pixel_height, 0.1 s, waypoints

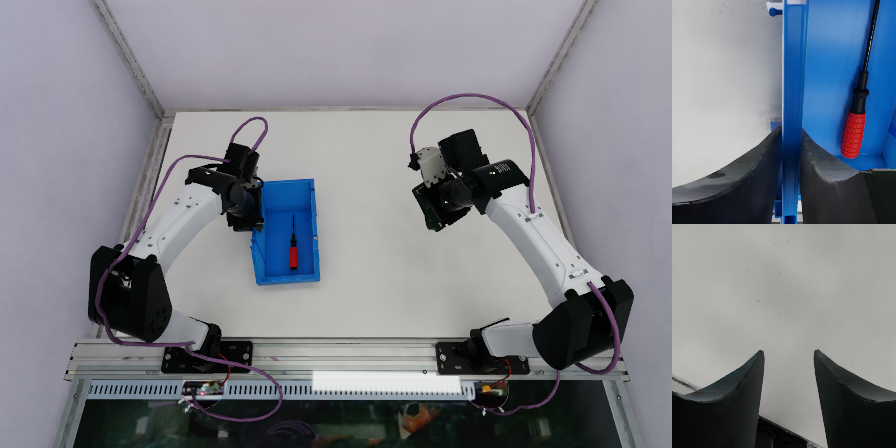R 205 766 438, -26 89 37, 82 0 57, 35. L -200 840 462, 5 94 35, 99 -8 7, 9. Camera 939, -1 87 49, 100 1 0

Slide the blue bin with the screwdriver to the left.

R435219173499500500501 L244218112506506492491
